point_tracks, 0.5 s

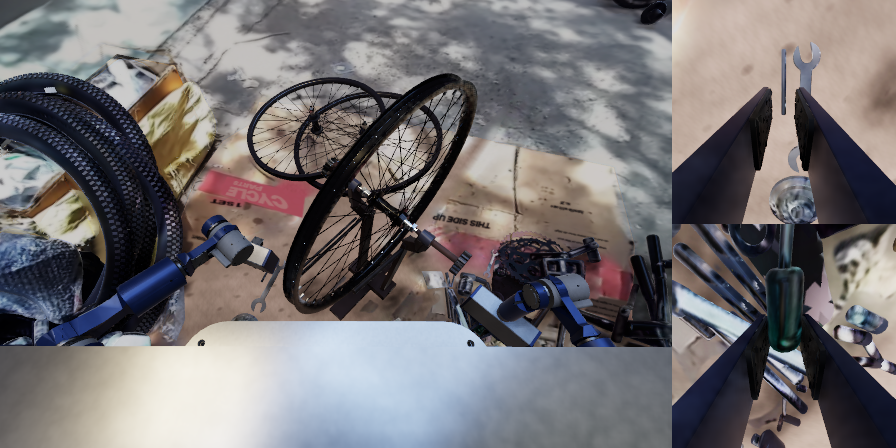R 382 286 861, 3 50 86, 69 61 -38, 22. L -217 117 914, 7 36 93, 93 32 -20, 16. Base. Camera 918, 0 -54 -84
0: (495.8, 319.5, 0.757)
1: (471.4, 324.7, 0.869)
2: (484.9, 336.2, 0.852)
10: (246.1, 253.2, 0.803)
11: (265.6, 267.1, 0.911)
12: (254.4, 262.7, 0.918)
base: (0.000, 0.000, 0.000)

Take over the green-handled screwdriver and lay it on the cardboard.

0: (510.8, 307.9, 0.695)
1: (484.6, 317.5, 0.803)
2: (491.5, 323.3, 0.796)
10: (238.8, 240.6, 0.745)
11: (262.5, 257.2, 0.852)
12: (251.1, 253.0, 0.860)
base: (0.000, 0.000, -0.001)
